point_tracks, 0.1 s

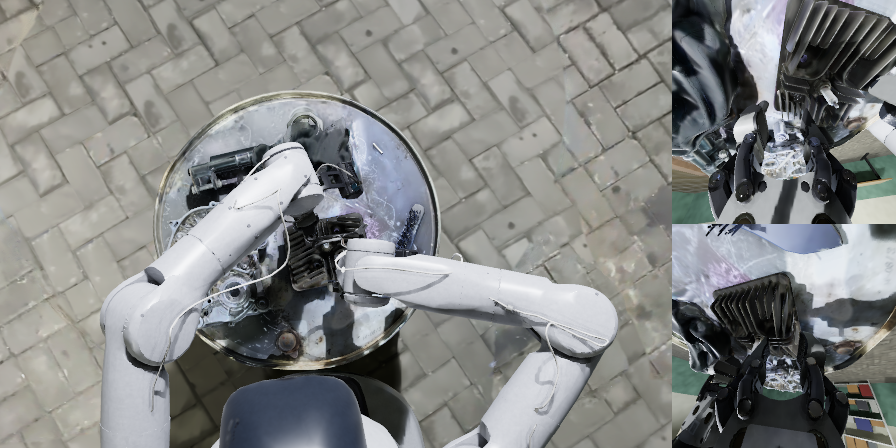R 13 92 1261, -15 6 99, -6 100 -7, 39. L -61 -5 1278, 4 27 96, 38 89 -26, 40. Camera 1331, 0 -17 -98
0: (353.8, 272.0, 1.142)
1: (343.9, 256.1, 1.263)
2: (342.0, 286.7, 1.259)
10: (299.2, 203.2, 1.163)
11: (310.7, 235.0, 1.271)
12: (299.3, 208.1, 1.286)

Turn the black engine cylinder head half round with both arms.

0: (353.7, 272.4, 1.147)
1: (344.4, 254.7, 1.267)
2: (342.3, 288.6, 1.263)
10: (299.4, 203.9, 1.168)
11: (310.8, 235.5, 1.275)
12: (299.6, 208.6, 1.291)
